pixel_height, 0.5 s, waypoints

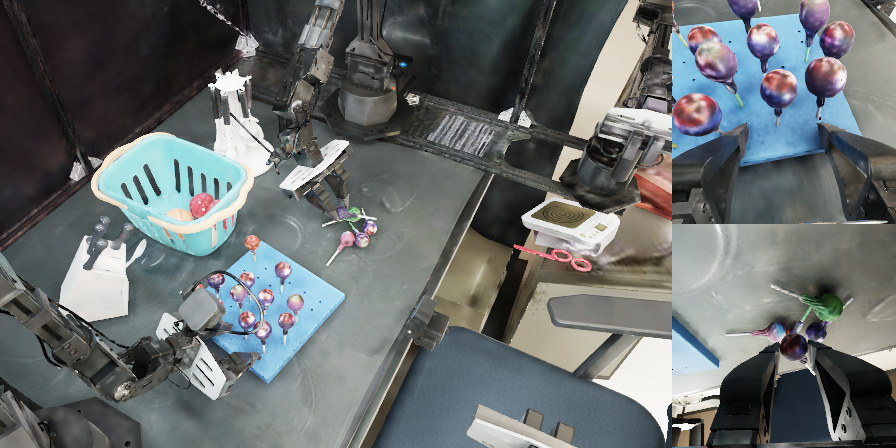R 11 723 703, 37 91 -20, 66 -10 75, 24. L -146 758 445, 59 57 58, 70 2 -72, 63. Camera 782, 1 73 68, 100 -1 0

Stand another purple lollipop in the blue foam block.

R349195133440436564476 L235348013495499504500
